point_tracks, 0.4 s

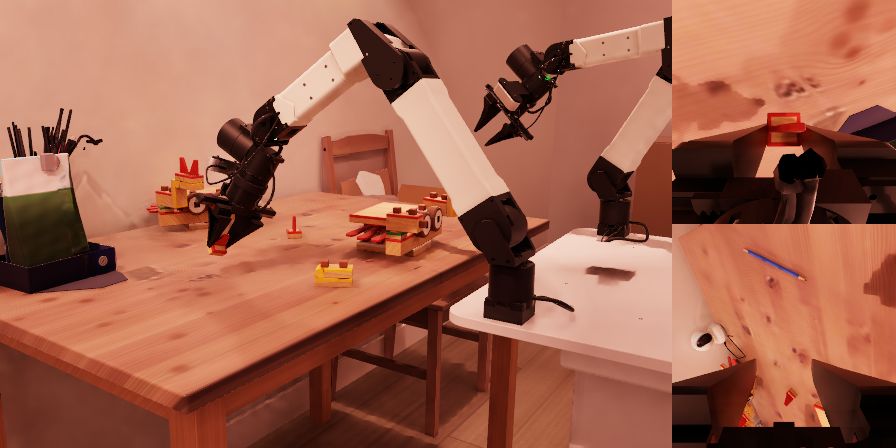R 350 -210 1533, -62 63 47, 43 77 -47, 46. L -209 33 1162, -48 83 27, -67 -15 -73, 31. Camera 334, 0 -98 -21
0: (522.9, 98.5, 1.477)
1: (477.1, 125.4, 1.549)
2: (492.0, 145.0, 1.518)
10: (249.3, 185.6, 1.130)
11: (207.8, 240.6, 1.144)
12: (230.4, 244.2, 1.181)

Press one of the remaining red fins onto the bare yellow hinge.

0: (522.8, 98.5, 1.477)
1: (477.1, 125.4, 1.549)
2: (492.0, 145.1, 1.518)
10: (269.7, 175.6, 1.126)
11: (237.5, 237.4, 1.133)
12: (256.8, 241.9, 1.153)
